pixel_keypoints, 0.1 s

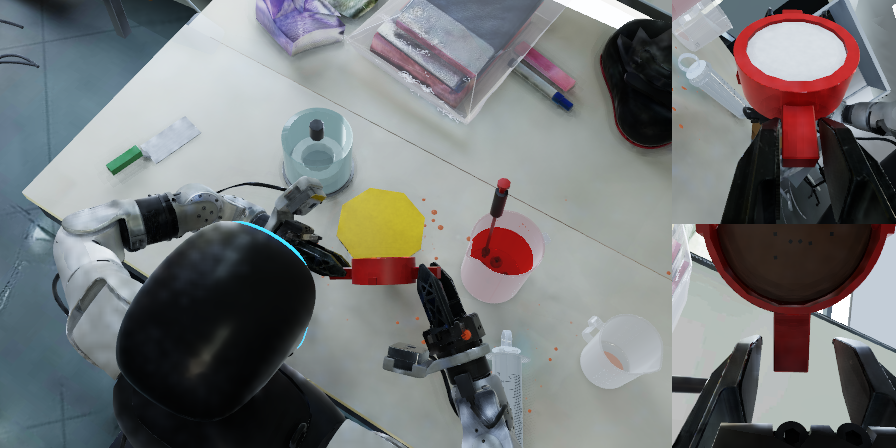R 111 56 818, -35 -92 16, -40 -1 -92, 39. L 8 58 868, 85 38 -37, -40 -1 -92, 18. Camera 927, 0 -45 -89

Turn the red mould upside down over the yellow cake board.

R635729499603581503589586498 L429513500503568508510567489
